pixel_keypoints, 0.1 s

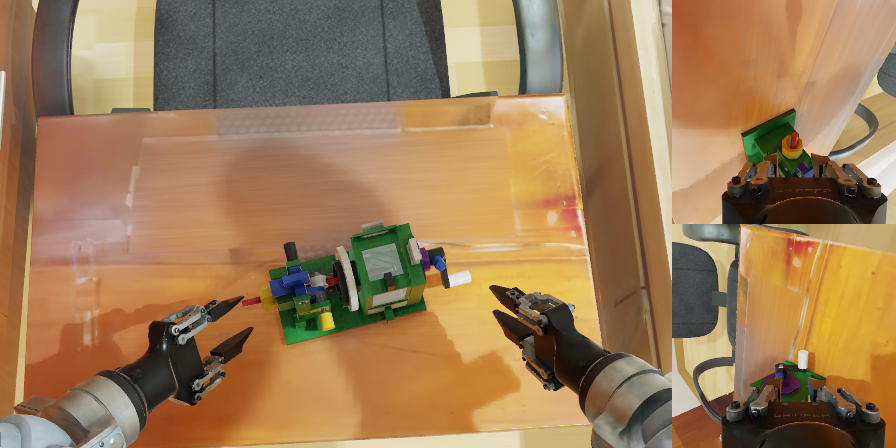R 173 83 1005, -42 -36 84, 18 87 46, 29. L -104 101 1028, 57 -38 73, -24 -92 -30, 37. Camera 1099, 0 -31 -95

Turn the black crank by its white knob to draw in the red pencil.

R732696500659585499664647501 L340713513406594510421668513
